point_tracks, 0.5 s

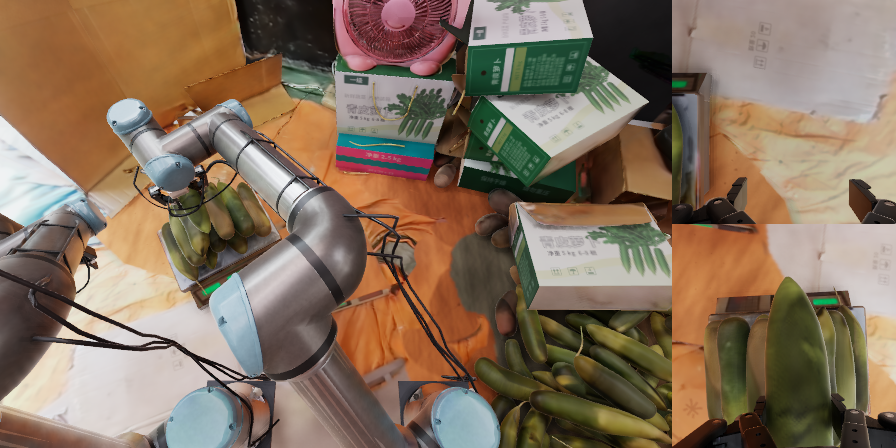R -384 -65 953, 2 45 89, -86 46 -21, 55. L -659 130 921, 2 45 89, -86 47 -21, 87. Camera 1126, -2 -45 -89
0: (171.7, 173.5, 0.846)
1: (204.4, 193.4, 0.961)
2: (177.4, 206.0, 0.944)
10: (43.5, 257.4, 0.814)
11: (57.3, 285.1, 0.909)
12: (99.5, 264.3, 0.932)

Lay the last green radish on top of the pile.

0: (182.1, 186.8, 0.898)
1: (205.2, 207.5, 1.009)
2: (193.4, 213.1, 1.001)
10: (43.6, 257.4, 0.814)
11: (57.3, 285.2, 0.909)
12: (99.6, 264.3, 0.932)
